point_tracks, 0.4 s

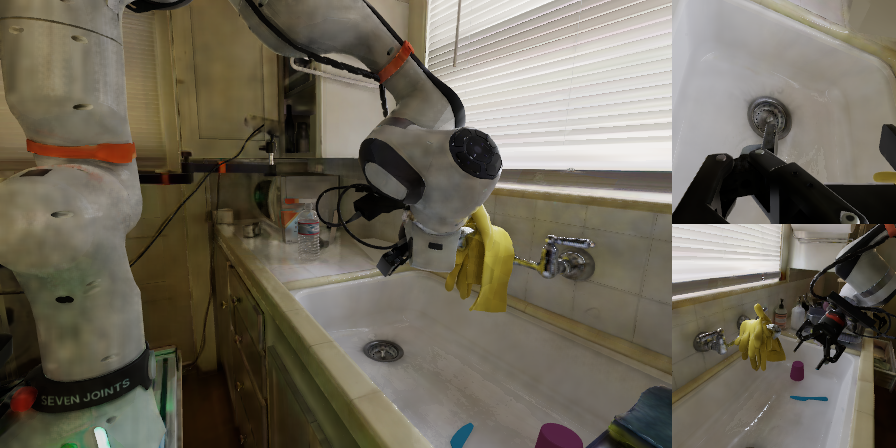R 135 74 695, -8 46 88, 79 -51 34, 73. Camera 518, 0 -98 -19
0: (419.4, 234.5, 0.589)
1: (385.1, 272.5, 0.679)
2: (418.0, 247.8, 0.710)

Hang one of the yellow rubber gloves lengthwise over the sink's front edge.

0: (433.9, 254.3, 0.565)
1: (405.6, 279.3, 0.676)
2: (449.1, 262.6, 0.675)
